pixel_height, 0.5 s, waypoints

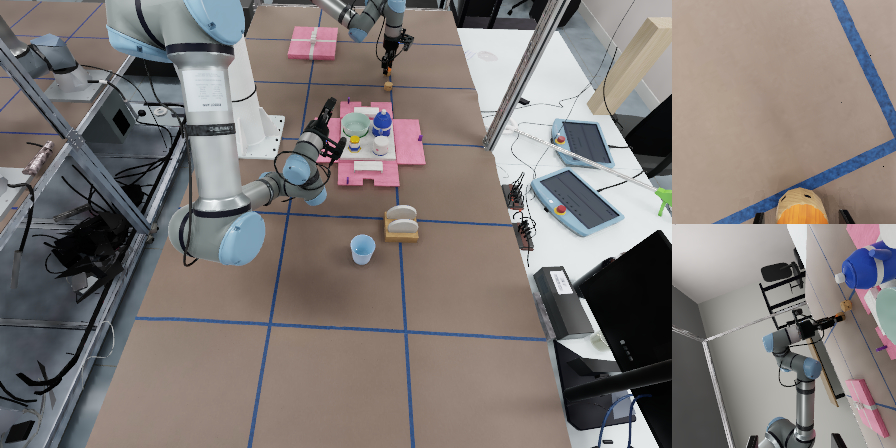R -18 721 963, 31 0 95, -32 94 10, 57. L 258 978 1602, 0 100 0, -45 0 -89, 58. Camera 1004, 0 83 56, 100 0 0

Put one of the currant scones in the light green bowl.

R330107283500500500501 L388070027500500500481
